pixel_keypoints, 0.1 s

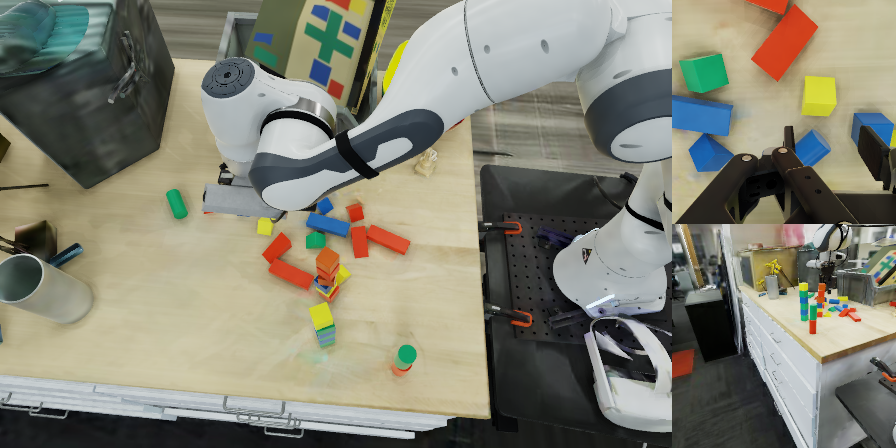R -142 -39 856, -2 43 90, -99 -12 4, 51. Camera 824, 0 -46 -89

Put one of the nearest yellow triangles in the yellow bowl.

R414427505442481501410474504
